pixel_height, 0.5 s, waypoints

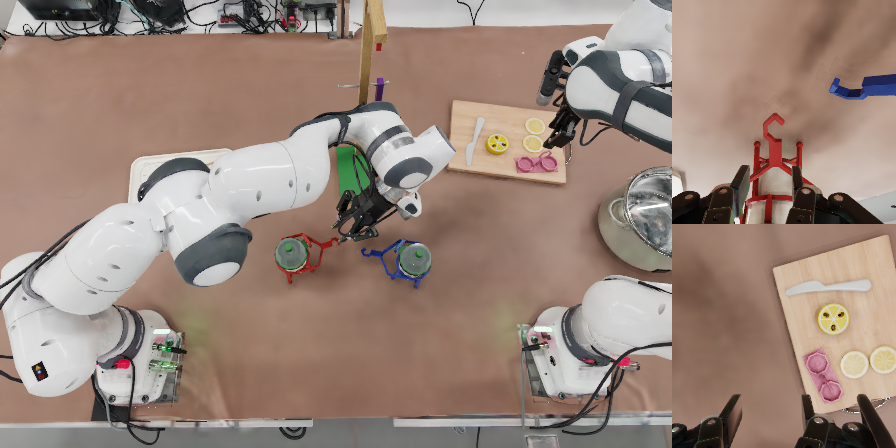R 481 778 510, -1 100 0, 39 0 92, 50. L 0 949 339, -61 73 -30, 46 1 -89, 35. Camera 1045, -1 93 36, 100 1 0

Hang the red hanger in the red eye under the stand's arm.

R553135267500500500499 L326245050499500500501
